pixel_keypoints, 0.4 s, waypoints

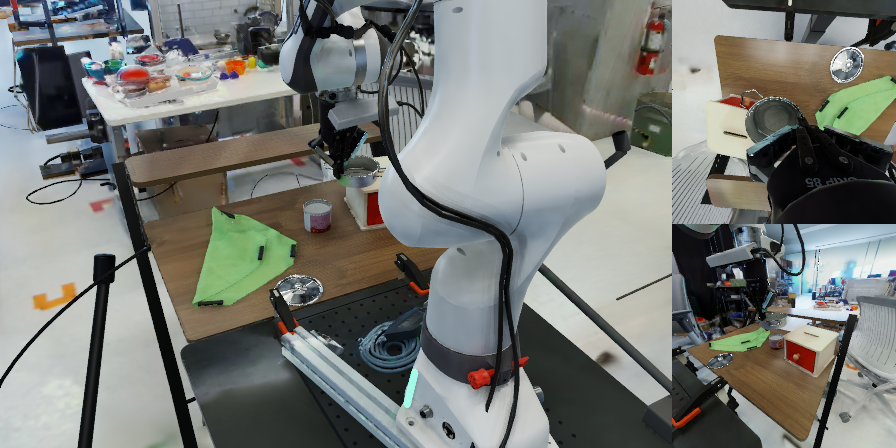R 5 -108 1239, 1 83 56, -85 30 -43, 3. Camera 743, 0 -85 -53

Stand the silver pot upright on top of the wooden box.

R527315577529391568522392573
